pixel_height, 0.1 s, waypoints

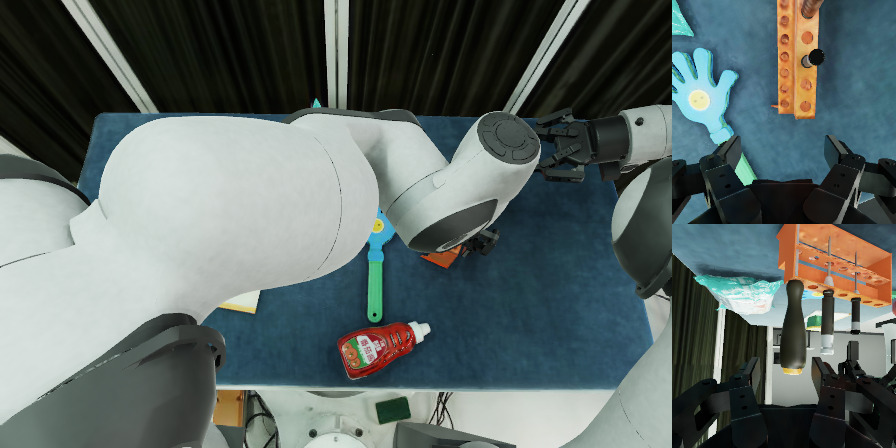R 339 679 411, -94 34 1, 0 6 -100, 47. L 191 718 258, 2 100 1, 90 -2 -44, 74. Camera 866, 0 93 37, 100 0 0

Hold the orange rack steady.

R522158179494496500501 L455240132499499502500
